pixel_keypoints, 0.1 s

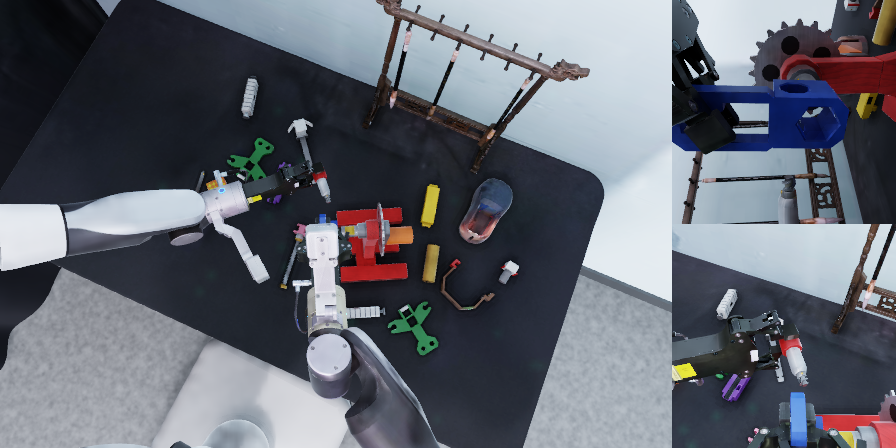R -22 4 839, -5 -75 66, 100 -5 1, 10. L -36 -95 909, 94 -32 12, -3 25 97, 23. Camera 1029, 0 -24 -97

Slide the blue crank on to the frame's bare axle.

R493592503484504502496503502 L418453500480426488480419513
